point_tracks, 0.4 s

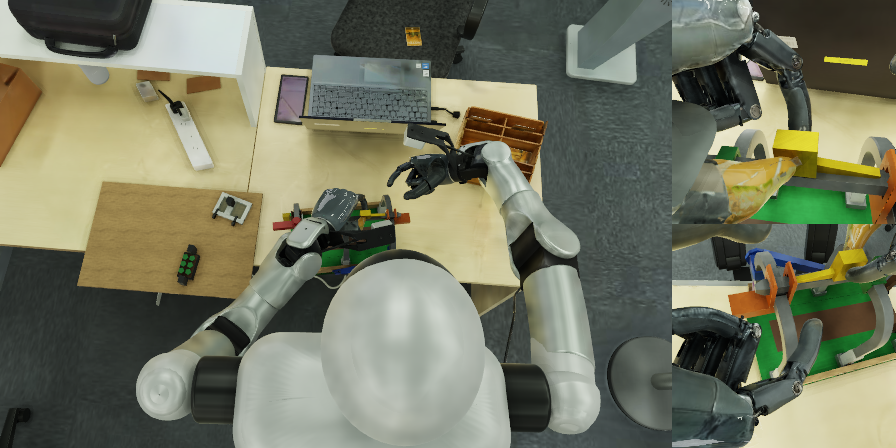R 145 -78 1181, -72 69 -1, -45 -46 77, 56, tips 24 99 131, 18 161 138, 2 107 74, -19 110 78, -39 109 74. L 68 -22 1212, 46 21 86, -6 98 -20, 14, tips 56 -117 111, 56 -138 127, 28 -105 67, 7 -114 72, -12 -119 68. Camera 1323, 0 -33 -94
0: (439.0, 152.6, 1.183)
1: (410.0, 196.3, 1.152)
2: (391.6, 182.6, 1.211)
3: (0.024, 0.099, 0.131)
4: (0.018, 0.161, 0.138)
5: (0.002, 0.107, 0.074)
6: (-0.019, 0.110, 0.078)
7: (-0.039, 0.109, 0.074)
10: (341.8, 201.9, 1.109)
11: (365.0, 221.7, 1.209)
12: (365.8, 207.4, 1.216)
13: (0.056, -0.117, 0.111)
14: (0.056, -0.138, 0.127)
15: (0.028, -0.105, 0.067)
16: (0.007, -0.114, 0.072)
17: (-0.012, -0.119, 0.068)

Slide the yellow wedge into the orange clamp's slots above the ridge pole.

0: (439.1, 152.7, 1.183)
1: (410.4, 196.7, 1.151)
2: (391.1, 182.3, 1.212)
3: (0.024, 0.100, 0.130)
4: (0.018, 0.160, 0.138)
10: (345.4, 201.9, 1.109)
11: (368.4, 218.8, 1.210)
12: (368.8, 210.4, 1.214)
